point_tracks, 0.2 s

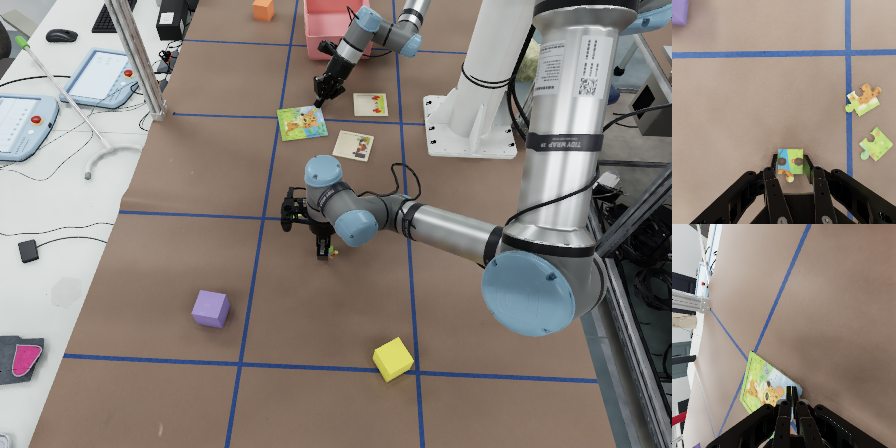R -58 -395 1479, -52 69 50, 69 0 72, 5. L -31 66 1172, -2 57 82, 6 -82 57, 45. Camera 1017, 2 -56 -82
0: (337.3, 72.1, 1.419)
1: (315.5, 102.8, 1.470)
2: (321.1, 104.3, 1.488)
10: (324.0, 223.4, 1.073)
11: (325.1, 239.0, 1.190)
12: (323.3, 260.4, 1.153)

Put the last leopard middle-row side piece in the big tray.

0: (337.5, 72.3, 1.421)
1: (315.8, 103.0, 1.473)
2: (321.4, 104.5, 1.491)
10: (324.5, 223.3, 1.074)
11: (325.6, 239.2, 1.191)
12: (323.8, 260.2, 1.154)
